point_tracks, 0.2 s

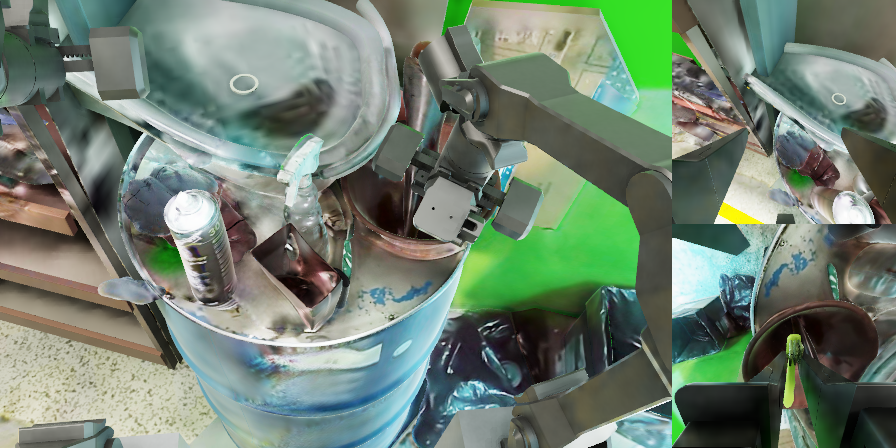R 132 -24 710, -6 36 93, -89 -45 12, 9. L -271 -155 574, -9 -26 96, 99 -8 8, 86. Camera 717, 2 -57 -82
0: (468.9, 158.8, 0.598)
1: (453.0, 209.4, 0.708)
2: (432.0, 199.2, 0.711)
10: (11.3, 70.3, 0.459)
11: (119.3, 66.5, 0.578)
12: (10.3, 72.7, 0.570)

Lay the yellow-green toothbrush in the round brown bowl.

0: (472.6, 143.9, 0.613)
1: (449.4, 196.5, 0.722)
2: (434.5, 190.6, 0.723)
